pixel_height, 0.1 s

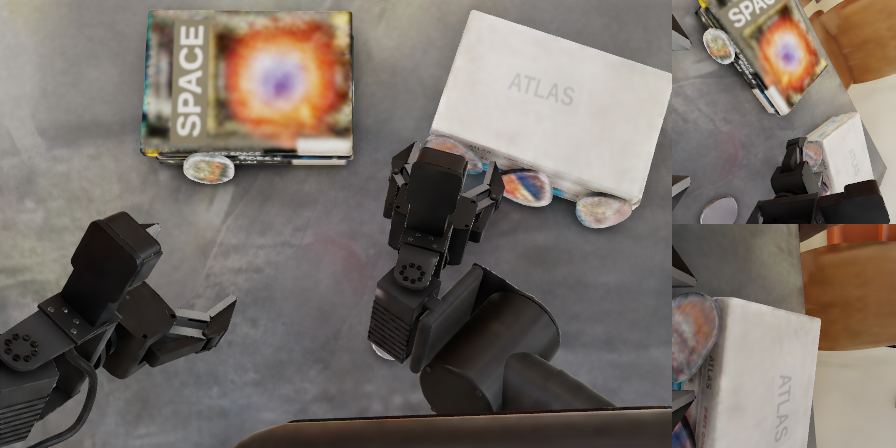R 126 866 265, 31 50 81, 95 -10 -30, 76. L -129 740 127, 48 70 52, 74 0 -68, 88. Camera 911, 0 98 22, 100 0 0

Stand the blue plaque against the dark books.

R450171048500500500499 L192269171500500500501
